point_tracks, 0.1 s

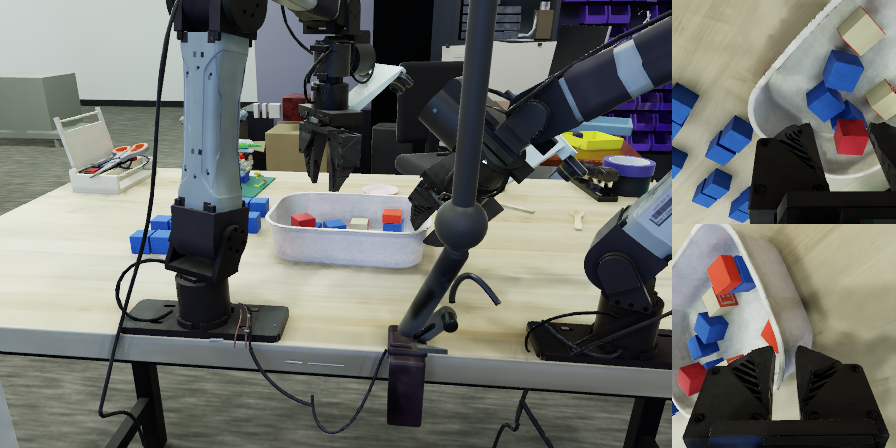R 132 13 786, -25 44 86, 61 76 -21, 17. L -15 -77 871, -4 93 35, 55 32 -77, 46. Camera 349, 0 -93 -36
0: (460.4, 193.2, 0.683)
1: (416.2, 223.1, 0.790)
2: (431.9, 241.7, 0.782)
10: (329.7, 104.4, 0.829)
11: (337.8, 182.7, 0.846)
12: (316.7, 172.8, 0.897)

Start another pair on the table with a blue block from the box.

0: (460.5, 193.3, 0.683)
1: (416.3, 223.4, 0.790)
2: (431.7, 241.7, 0.782)
10: (338.0, 106.8, 0.819)
11: (346.1, 185.8, 0.837)
12: (332.1, 174.5, 0.894)
